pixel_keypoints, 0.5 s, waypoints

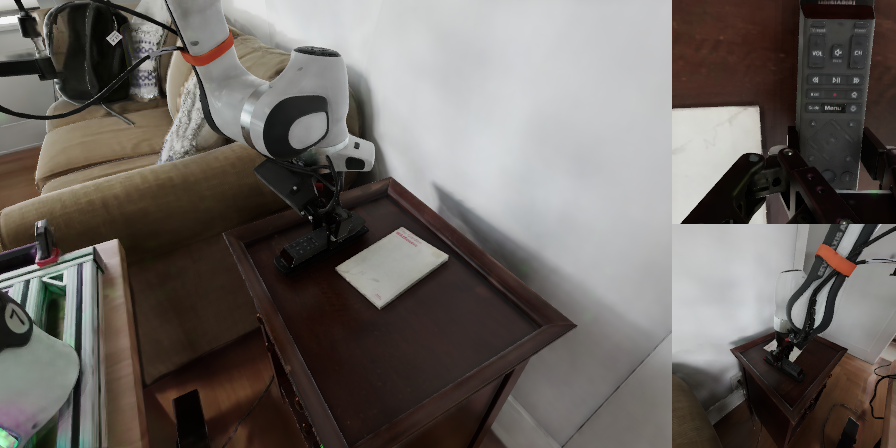R -22 24 732, 1 78 63, -60 -50 63, 48. Camera 530, -3 -77 -64

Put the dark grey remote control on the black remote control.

R487444509501537499476502517
